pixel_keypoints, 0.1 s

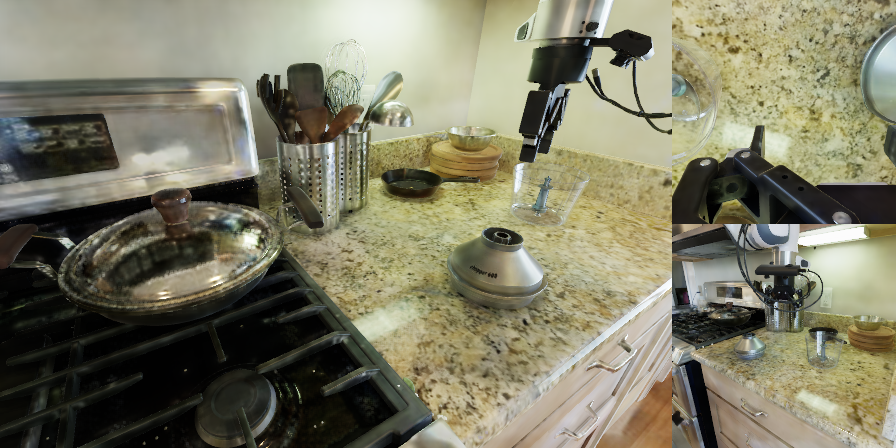R 329 -110 546, -1 91 42, -69 30 -66, 86. Camera 323, -1 -89 -46

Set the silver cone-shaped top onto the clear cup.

R710310377698426399676450398
